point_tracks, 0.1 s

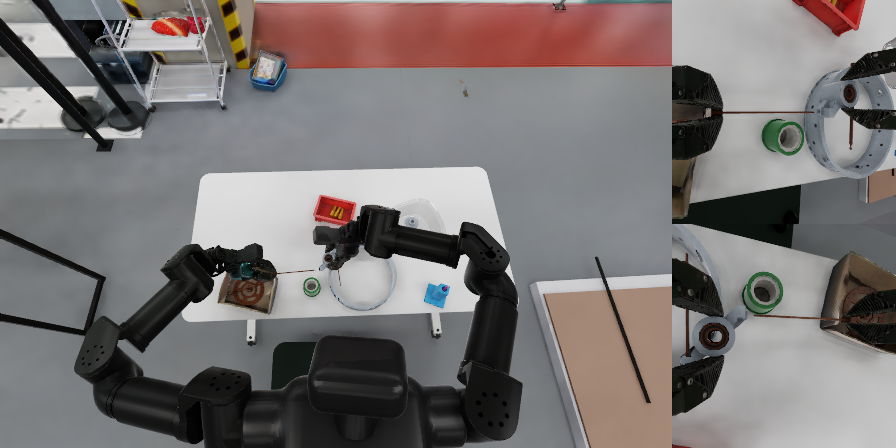R -26 119 1172, -42 41 81, -11 -91 40, 42. L -213 166 1163, 56 28 78, 10 91 -40, 8. Camera 1227, 2 -41 -91
0: (343.9, 246.2, 1.075)
1: (329.3, 267.5, 1.159)
2: (327.4, 250.3, 1.184)
10: (246.1, 266.6, 1.070)
11: (273.2, 277.2, 1.158)
12: (273.0, 269.2, 1.169)

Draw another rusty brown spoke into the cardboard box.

0: (343.9, 246.2, 1.075)
1: (328.7, 261.6, 1.168)
2: (328.1, 256.0, 1.176)
10: (245.4, 266.1, 1.069)
11: (272.6, 275.5, 1.159)
12: (272.4, 269.8, 1.167)
